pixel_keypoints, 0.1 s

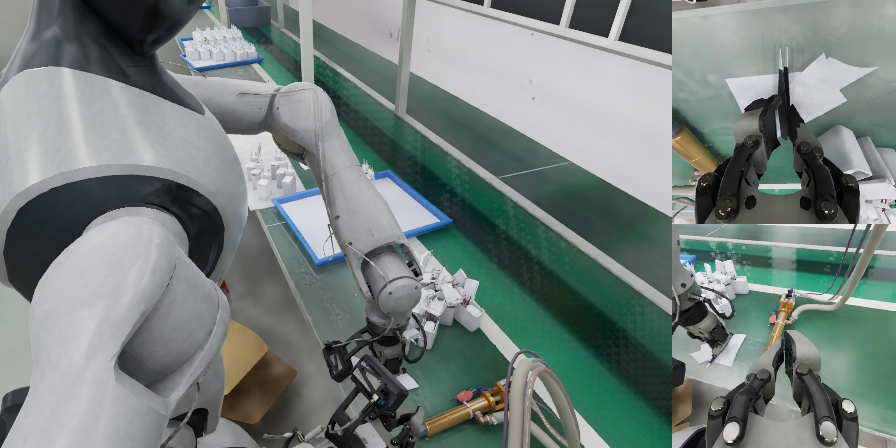R 114 272 634, 79 -16 59, 59 46 -66, 0. L 93 296 892, 0 82 57, -29 -54 79, 5. Camera 768, 0 -82 -57

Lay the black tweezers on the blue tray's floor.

R516846500 L550654492545711490549722495
